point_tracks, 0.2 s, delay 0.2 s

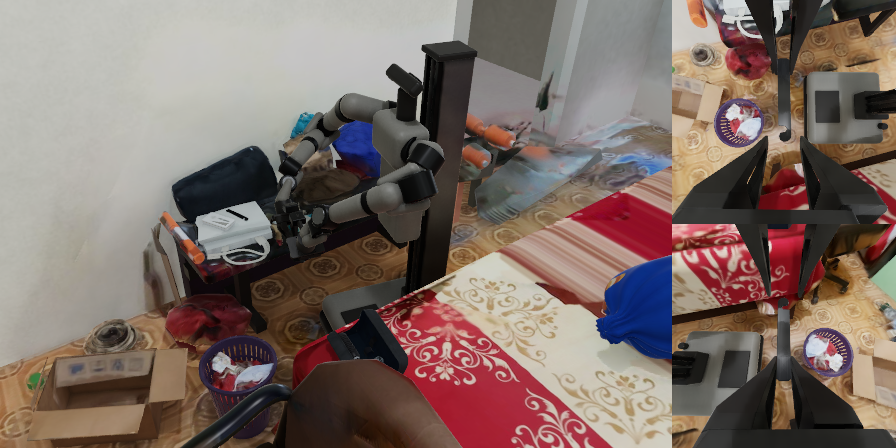R -138 56 1907, 26 95 -18, -93 20 -30, 16. L -102 100 1820, -16 45 88, 94 -20 27, 39. Camera 1386, 0 -83 -56
0: (283.6, 206.2, 1.929)
1: (298.2, 240.4, 1.913)
2: (287.4, 242.7, 1.902)
10: (306.9, 240.1, 1.714)
11: (311.7, 254.7, 1.828)
12: (293.1, 259.0, 1.812)

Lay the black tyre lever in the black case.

0: (282.9, 206.5, 1.933)
1: (294.9, 241.2, 1.915)
2: (289.0, 242.5, 1.909)
10: (306.3, 240.4, 1.713)
11: (310.8, 254.7, 1.827)
12: (291.7, 258.9, 1.810)
